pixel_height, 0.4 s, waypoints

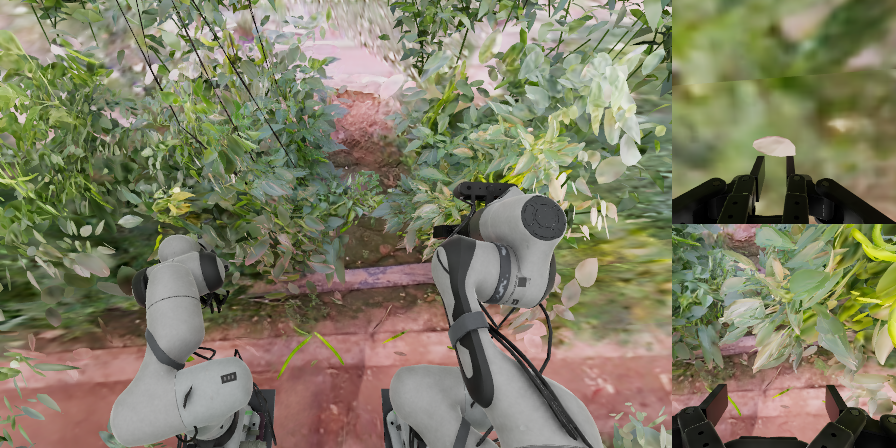R 301 781 474, -3 89 45, 100 4 -2, 88. L -459 1525 568, 4 89 -46, 100 -3 5, 23. Camera 1509, 2 84 54, 100 -2 0

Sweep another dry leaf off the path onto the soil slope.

R458236727500500500501 L208308073490500502499
